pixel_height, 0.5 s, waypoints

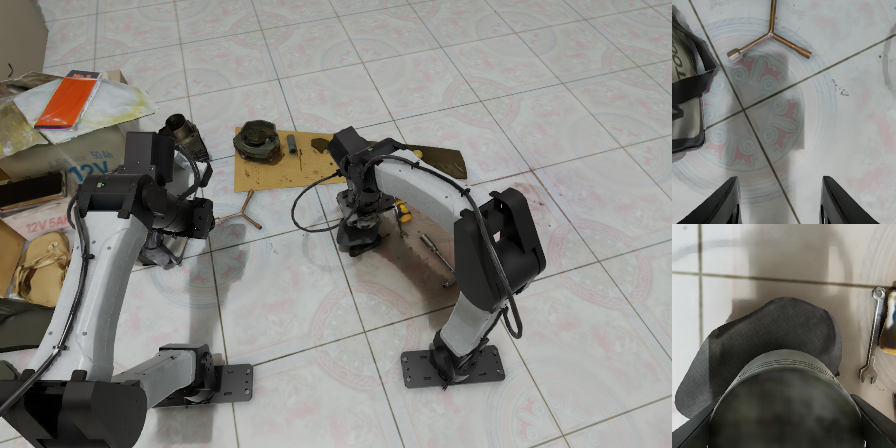R 57 717 486, 1 96 28, 92 -11 36, 59. L -256 610 394, 7 90 43, 99 0 -16, 40. Camera 835, -1 84 54, 100 1 0

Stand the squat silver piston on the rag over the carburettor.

R365214111500500500459 L200221225500500500501
